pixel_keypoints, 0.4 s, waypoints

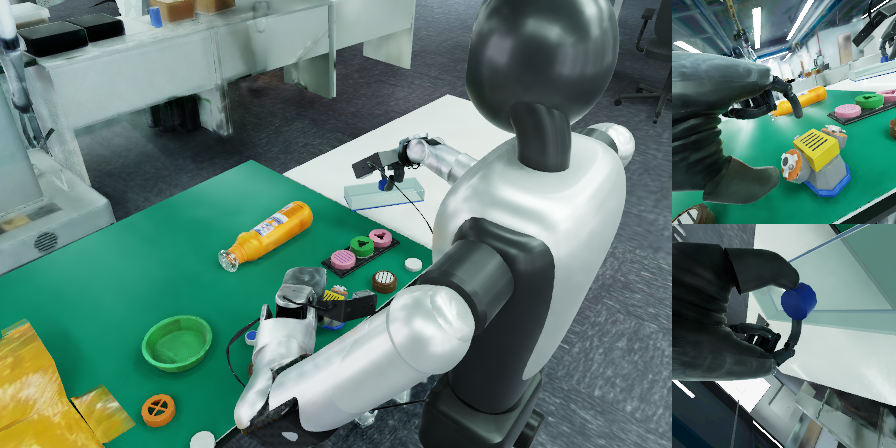R 141 -116 1482, 0 80 60, -31 -57 76, 32, tips 50 122 95, 38 139 133, 23 110 67, 1 114 69, -21 114 67. L -23 165 1124, 10 54 83, 19 81 -55, 68, tips 68 -91 133, 74 -150 141, 47 -101 73, 25 -111 71, 5 -114 70. Camera 886, 0 -81 -58

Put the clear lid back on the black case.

R530435411534499421522488412t500500500 L482575500493639502486589498t500501500i500499500
